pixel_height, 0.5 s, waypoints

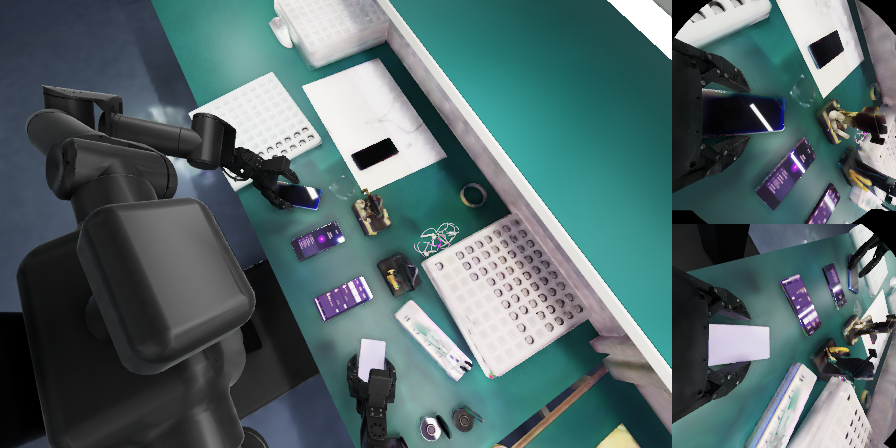R 110 915 -110, 7 82 57, 99 0 -13, 80. L -128 919 392, 56 82 -10, -17 0 -98, 86. Camera 926, 1 95 30, 100 -1 0

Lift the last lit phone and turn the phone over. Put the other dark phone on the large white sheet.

R372360016499500500475 L295195014500500500477
